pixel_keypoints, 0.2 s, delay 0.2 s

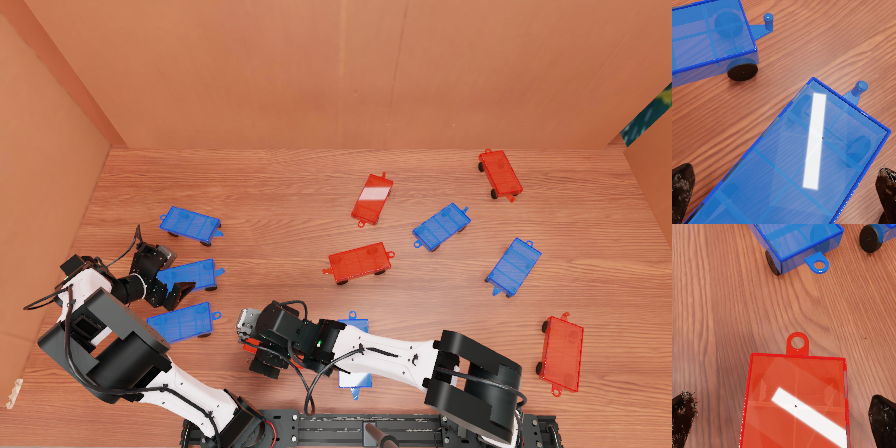R -165 253 787, -65 23 72, 25 -84 49, 97. L -386 120 869, 44 -15 89, 79 53 -30, 97. Camera 890, -2 -48 -88

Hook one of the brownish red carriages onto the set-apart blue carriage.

R456672502415711506436629505 L298598499361596495328554500
